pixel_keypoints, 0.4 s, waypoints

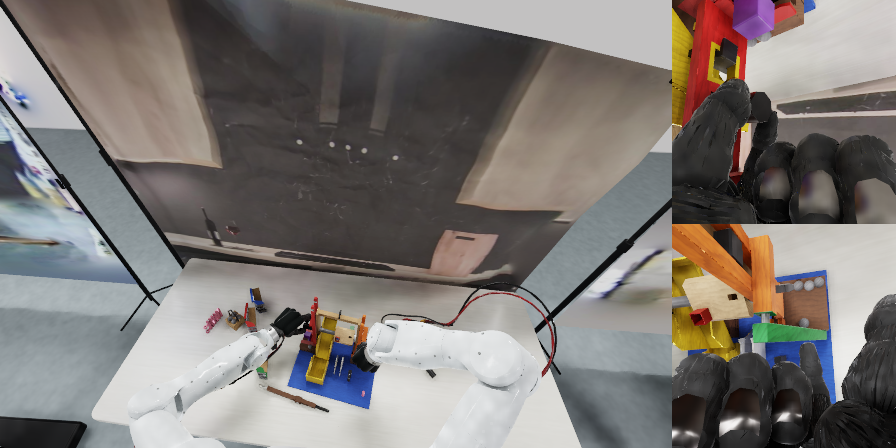R 135 431 1083, 53 12 84, 73 -57 -38, 53, tips -18 -108 188, -18 -178 187, -4 -125 121, 9 -127 110, 20 -126 101. L -113 391 1219, 72 48 49, 24 -85 48, 17, tips 7 124 183, 0 161 182, 1 125 124, 13 124 111, 23 124 101. Camera 1274, 1 -71 -71

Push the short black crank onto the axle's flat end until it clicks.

R538690505544690500561686502t500500500l500500500 L448625512471647498469654501t500500500i500500500l500500500
